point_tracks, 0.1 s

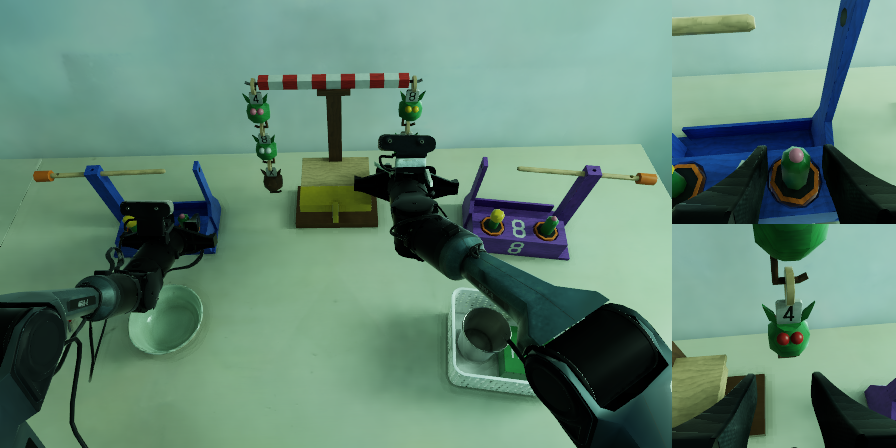R 115 -93 765, 5 -43 90, 100 4 -4, 42. L -288 -6 831, 4 -47 88, 100 2 -4, 44. Camera 766, -2 -56 -83
0: (408.9, 196.4, 0.657)
1: (384.2, 169.8, 0.767)
2: (420.4, 171.1, 0.764)
10: (157.4, 254.7, 0.725)
11: (199.5, 221.0, 0.830)
12: (165.9, 220.5, 0.832)

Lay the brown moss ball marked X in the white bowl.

0: (408.9, 196.4, 0.657)
1: (383.9, 169.8, 0.767)
2: (420.7, 171.1, 0.764)
10: (148.2, 265.7, 0.685)
11: (193.9, 229.2, 0.789)
12: (158.8, 228.5, 0.792)
